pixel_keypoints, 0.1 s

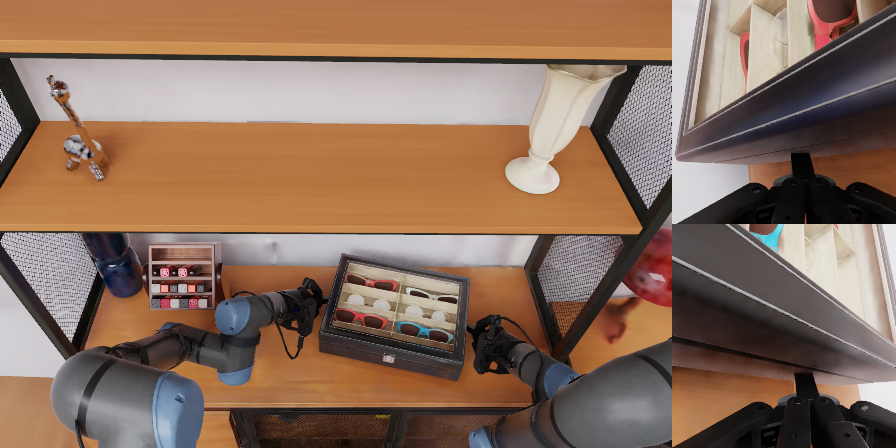R 329 256 1285, -38 -20 90, 16 -98 -15, 0. L -26 194 1342, 65 0 76, -16 98 14, 0. Camera 1173, 2 -67 -74

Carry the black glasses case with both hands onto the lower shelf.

R666680491632655491633647492 L459616488491611488492604489
